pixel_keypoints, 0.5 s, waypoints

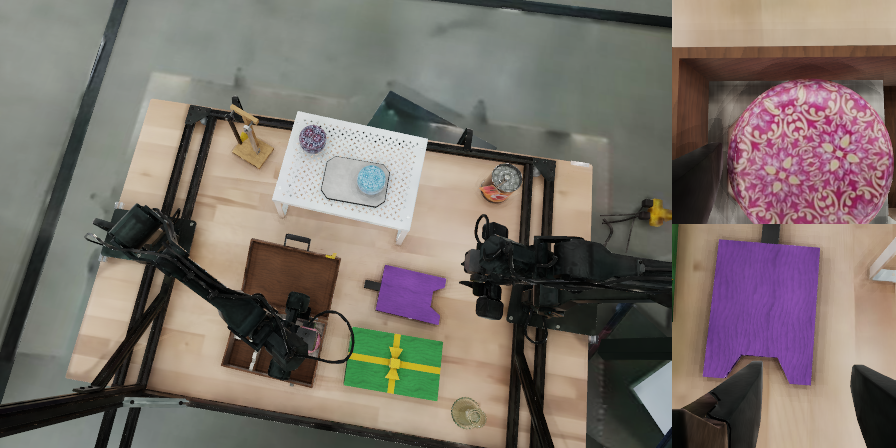R 268 101 937, -46 17 87, 17 -95 27, 34. L -74 269 1067, 43 35 83, -24 93 -26, 67. Camera 1147, 0 -27 -96

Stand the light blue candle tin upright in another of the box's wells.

R676567500628595499630553501 L445624441468674444479607450
